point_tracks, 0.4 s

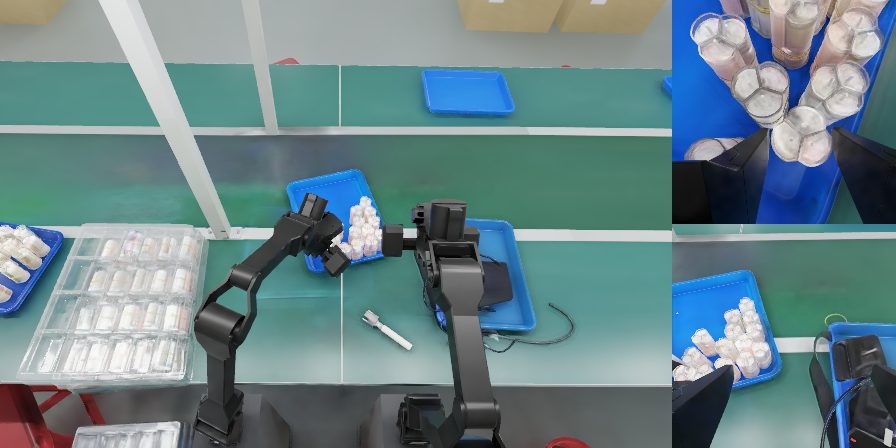R 184 15 800, 1 -28 96, 100 2 0, 86. L -16 70 1015, 37 22 90, 64 64 -42, 38. Camera 950, 1 -56 -83
0: (435.3, 250.3, 0.685)
1: (396.7, 230.7, 0.800)
2: (445.8, 231.6, 0.800)
10: (310.9, 241.6, 0.907)
11: (336.8, 256.7, 1.003)
12: (323.4, 242.4, 1.027)

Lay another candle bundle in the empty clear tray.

0: (435.3, 250.3, 0.685)
1: (396.6, 230.7, 0.800)
2: (445.9, 231.6, 0.800)
10: (312.1, 241.7, 0.913)
11: (333.3, 251.9, 1.017)
12: (328.6, 247.0, 1.025)
